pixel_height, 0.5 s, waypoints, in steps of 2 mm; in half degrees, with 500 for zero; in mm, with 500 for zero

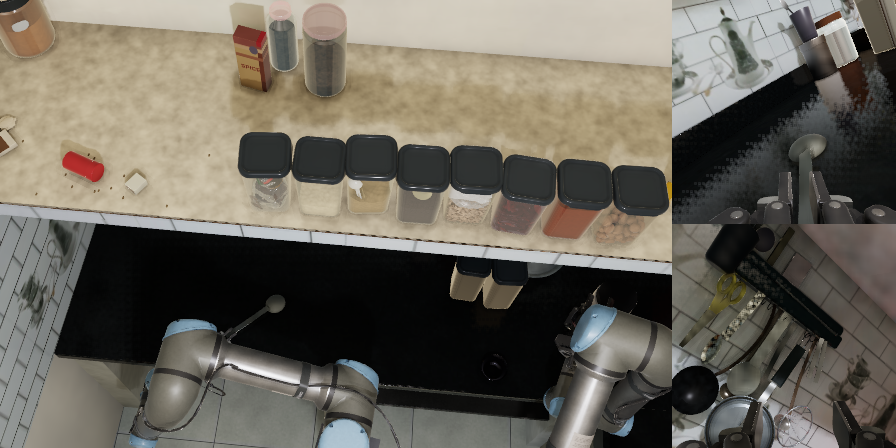R 688 1776 705, 38 -23 90, 71 -56 -44, 50. L -328 2173 752, 72 8 69, 61 42 -68, 15. Camera 2228, 0 89 46, 100 0 0

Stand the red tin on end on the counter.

R601300226500500500501 L231333027500500500545
